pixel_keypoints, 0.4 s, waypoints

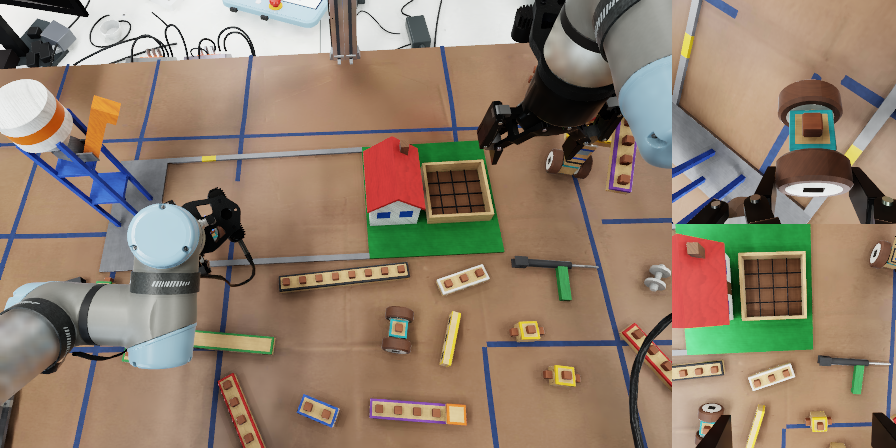R 251 -88 566, 9 39 92, 100 -5 -8, 87. L -271 31 806, -22 6 97, 47 88 5, 51. Camera 828, -5 -41 -91

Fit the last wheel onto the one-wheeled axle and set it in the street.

R726310500647404500735396500 L343508522369506522355492523
